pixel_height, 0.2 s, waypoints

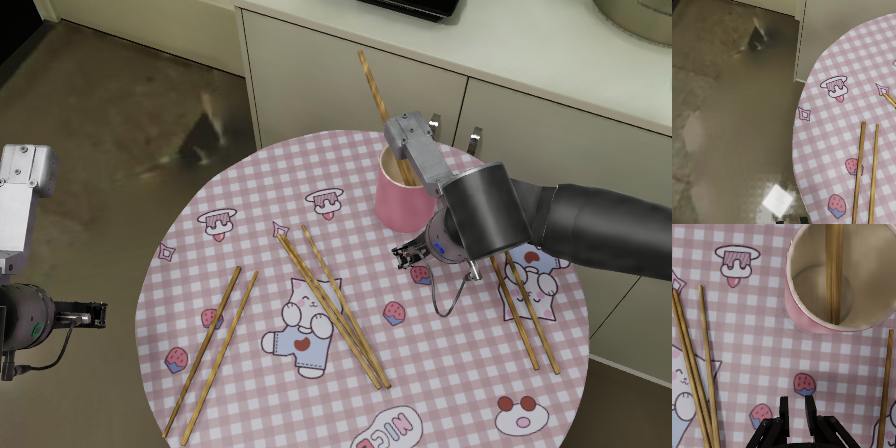R 104 756 421, -12 94 32, 95 0 33, 15. L -277 692 314, 2 91 42, 100 0 -4, 14. Camera 823, 0 85 53, 100 0 0

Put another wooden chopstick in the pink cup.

R390251071499496500501 L084314131500500500501
